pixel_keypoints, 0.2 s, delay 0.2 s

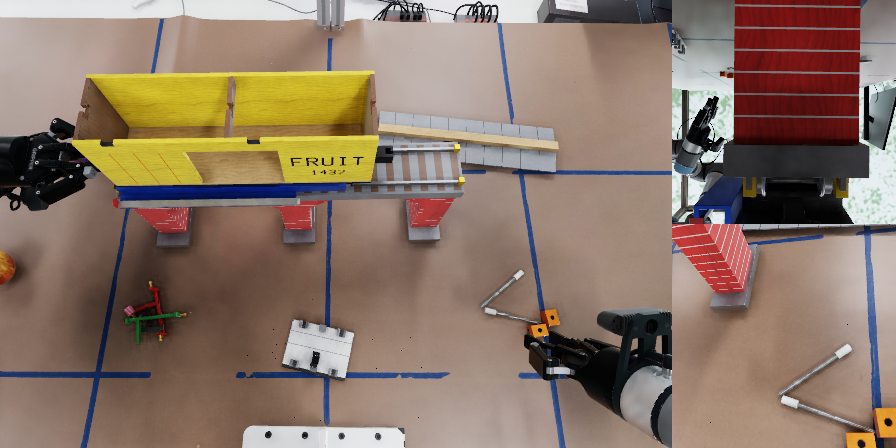R 321 181 675, -25 -11 96, 97 -3 24, 43. L -339 -96 643, 100 -3 1, -3 -94 35, 21. Camera 806, 1 -35 -94

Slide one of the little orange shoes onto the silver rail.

R781796532712730540747723520 L192407500274394494272412506
